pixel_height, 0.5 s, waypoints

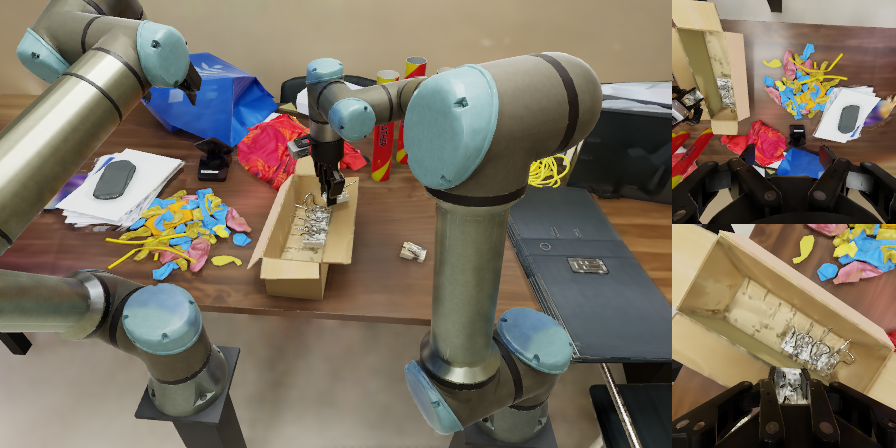R -21 662 850, 0 100 0, -40 0 92, 35. L -330 398 827, 2 88 48, -100 -1 6, 87. Camera 822, 0 66 75, 100 0 0

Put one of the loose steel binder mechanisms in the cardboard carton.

R286212145500561500465 L172099423500500500501
